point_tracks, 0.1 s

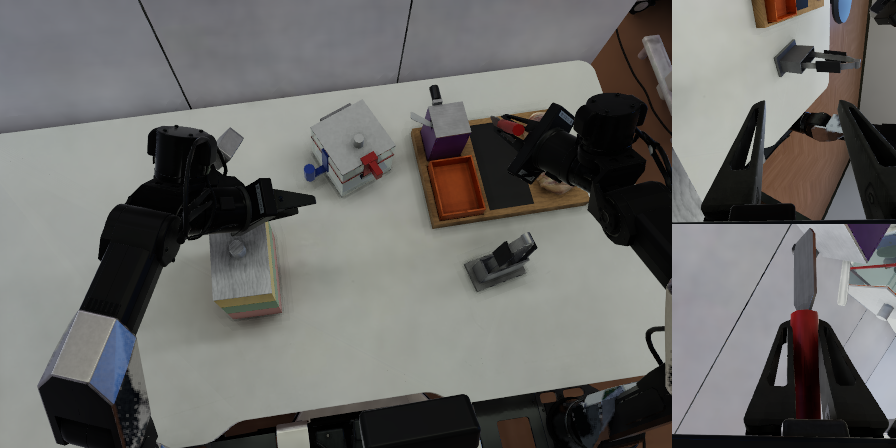R 250 -145 813, -47 -49 73, -50 83 24, 17. L -52 -24 749, 81 -7 59, 55 -25 -79, 49. Camera 922, 0 -33 -95
0: (569.0, 158.8, 0.725)
1: (512.6, 114.6, 0.808)
2: (498.2, 136.5, 0.817)
10: (214.8, 210.8, 0.679)
11: (310.7, 198.8, 0.722)
12: (285.2, 212.8, 0.777)

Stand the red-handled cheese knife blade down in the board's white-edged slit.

0: (589.7, 156.2, 0.729)
1: (529.0, 120.0, 0.818)
2: (520.8, 131.5, 0.822)
10: (205.8, 216.2, 0.668)
11: (302.1, 206.2, 0.718)
12: (273.3, 214.5, 0.772)
